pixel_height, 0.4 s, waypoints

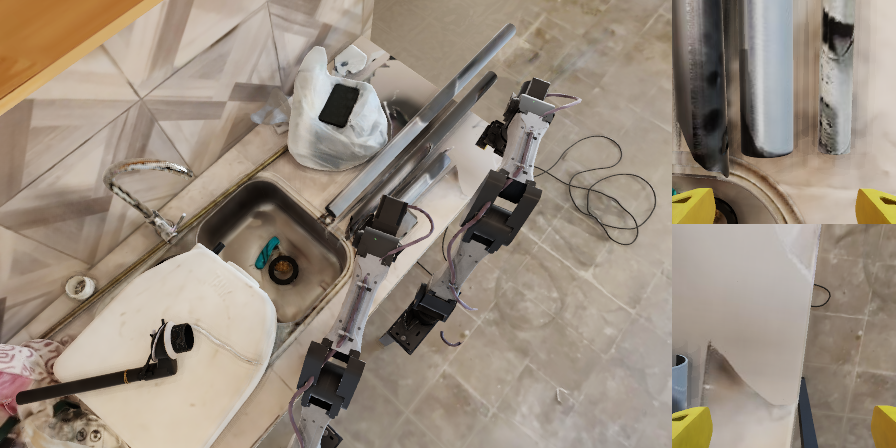R 421 923 535, 14 97 19, 82 -1 -57, 66. L 106 949 311, 11 92 38, 72 19 -67, 58. Camera 1071, 0 94 34, 100 0 0

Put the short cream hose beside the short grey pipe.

R499153148500500500501 L383234153506502496502
